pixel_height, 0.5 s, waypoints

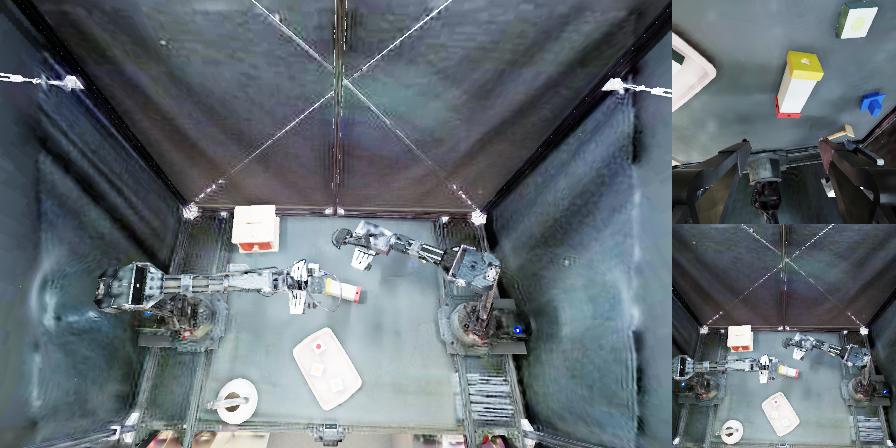R 142 1038 370, 21 97 -9, -46 1 -89, 53. L -37 974 247, 61 79 9, 3 -13 99, 61. Camera 1144, 2 90 44, 100 -2 0

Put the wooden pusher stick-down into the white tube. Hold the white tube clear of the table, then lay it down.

R401241083507522512501 L336286135501510547500
